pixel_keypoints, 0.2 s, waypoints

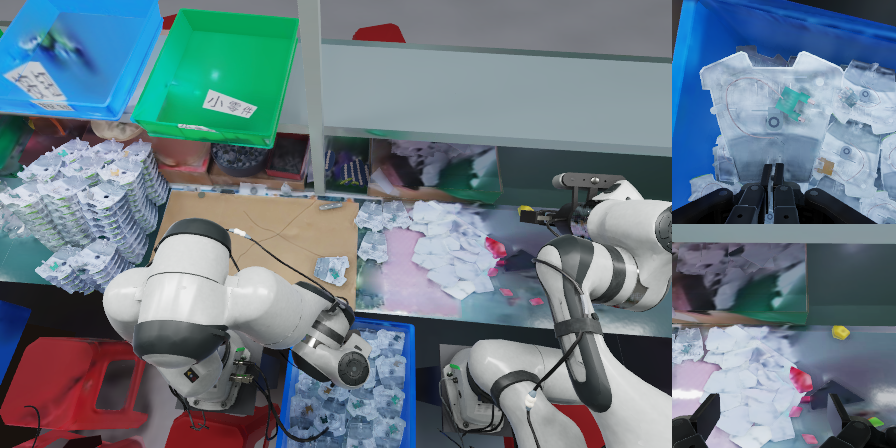R 495 -18 843, 4 -8 100, 100 6 -3, 90. L 0 433 1062, -11 36 93, 99 -8 15, 6. Camera 1155, 0 -40 -91

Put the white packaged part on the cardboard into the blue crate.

L504718578501719568496719569
